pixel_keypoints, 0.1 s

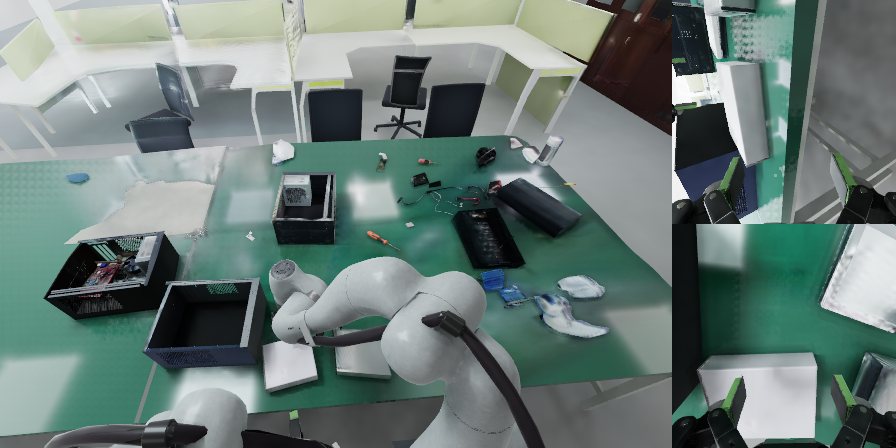R -141 356 1039, 0 68 73, 97 -17 16, 88. L -118 608 899, -19 -27 94, 13 95 30, 88. Camera 1095, -2 -69 -73

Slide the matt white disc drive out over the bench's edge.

R452628523441656521471646519 L464854500
